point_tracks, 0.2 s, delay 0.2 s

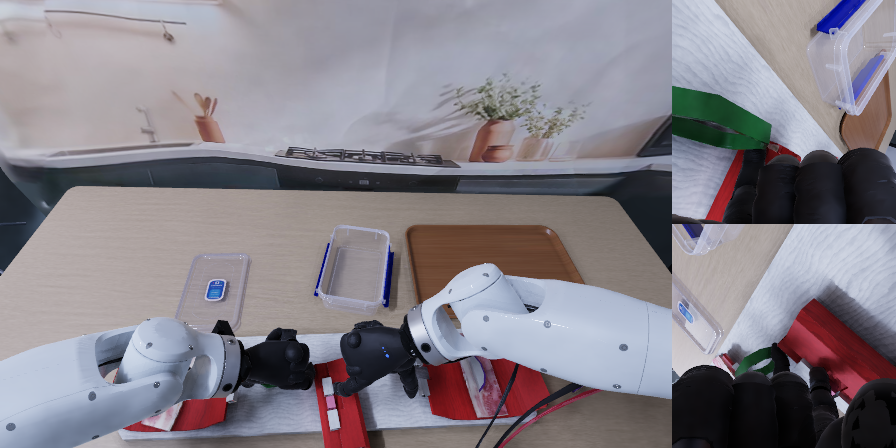R 60 240 618, 13 62 77, 99 -7 -11, 92, tips -44 -95 208, -35 -214 200, -10 -146 111, 0 -145 100, 18 -139 91. L -94 238 648, -8 44 89, 99 -7 13, 75, tips -12 97 212, -3 191 206, -2 137 116, 12 137 103, 26 136 94. Camera 698, 0 -69 -72
0: (366.8, 338.2, 0.525)
1: (338.8, 365.3, 0.624)
2: (404.5, 363.9, 0.611)
3: (-0.044, -0.095, 0.208)
4: (-0.035, -0.214, 0.200)
5: (-0.010, -0.146, 0.111)
6: (0.000, -0.145, 0.100)
7: (0.018, -0.139, 0.091)
10: (279.8, 348.1, 0.541)
11: (309.9, 354.0, 0.654)
12: (256.6, 360.0, 0.642)
13: (-0.012, 0.097, 0.212)
14: (-0.003, 0.191, 0.206)
15: (-0.002, 0.137, 0.116)
16: (0.012, 0.137, 0.103)
17: (0.026, 0.136, 0.094)

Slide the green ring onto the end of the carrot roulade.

0: (367.0, 339.5, 0.526)
1: (339.0, 367.2, 0.625)
2: (405.8, 365.3, 0.611)
3: (-0.044, -0.096, 0.208)
4: (-0.035, -0.213, 0.200)
10: (286.5, 346.5, 0.542)
11: (312.9, 353.0, 0.654)
12: (265.1, 358.5, 0.644)
13: (-0.005, 0.105, 0.211)
14: (0.002, 0.186, 0.205)
